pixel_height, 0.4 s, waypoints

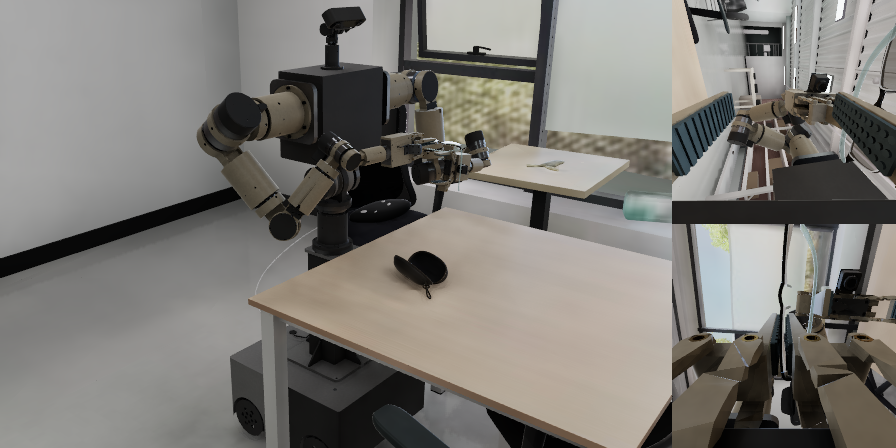R 272 462 1956, 74 0 67, 4 100 -5, 4. L 287 537 1939, -61 -17 -77, 11 -99 13, 76. Base. Head 0 54. Camera 822, 0 34 94, 100 0 0

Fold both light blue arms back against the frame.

R430142360500500500496 L451181252500492500500 B500500500 E500500
